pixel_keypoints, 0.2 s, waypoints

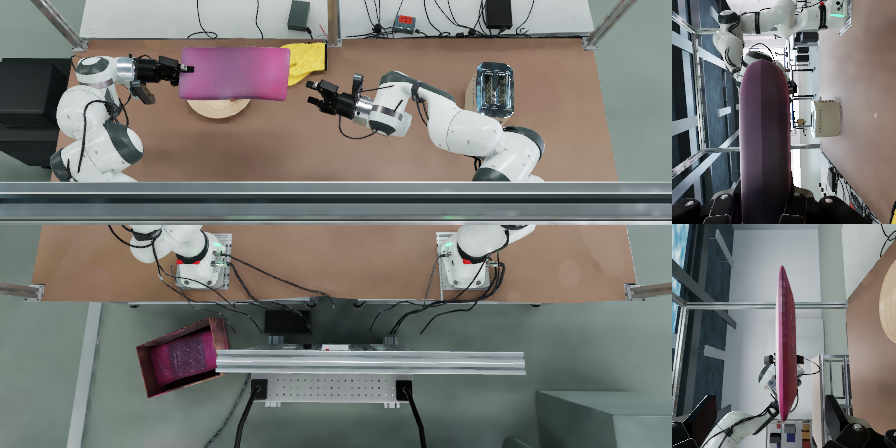R -96 -436 1333, -93 -35 7, -2 25 97, 89. L -480 -505 1355, 100 3 3, -4 23 97, 32. Camera 2358, 0 -25 -97

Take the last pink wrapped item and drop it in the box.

R518328500483298505484323497 L291277475330285472328280495
